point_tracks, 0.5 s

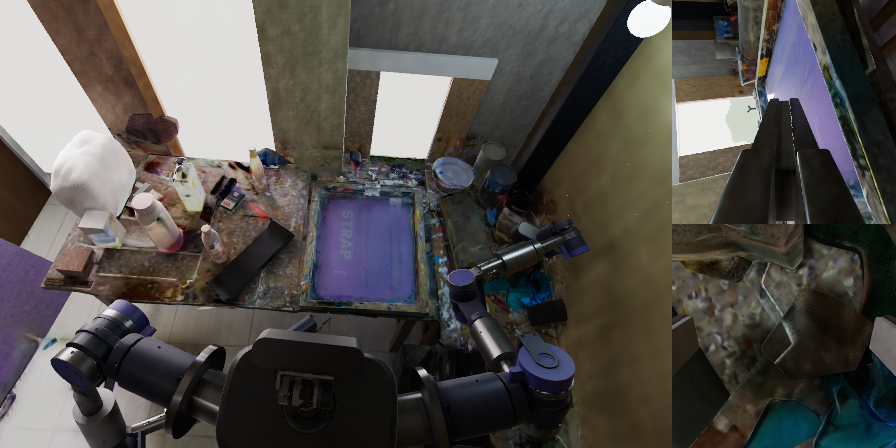R 686 88 1450, 8 27 96, 85 48 -21, 90. L -28 300 1271, 68 -39 63, -24 69 69, 0. Camera 1371, 2 -53 -85
0: (536.3, 240.4, 1.335)
1: (508.8, 240.6, 1.461)
2: (537.4, 255.4, 1.438)
10: (299.7, 338.6, 1.196)
11: (326.5, 319.0, 1.278)
12: (327.9, 315.8, 1.264)

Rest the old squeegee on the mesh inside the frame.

0: (531.4, 241.8, 1.353)
1: (507.9, 240.5, 1.483)
2: (530.1, 263.0, 1.448)
10: (299.5, 339.0, 1.199)
11: (326.2, 319.6, 1.281)
12: (327.6, 316.3, 1.268)
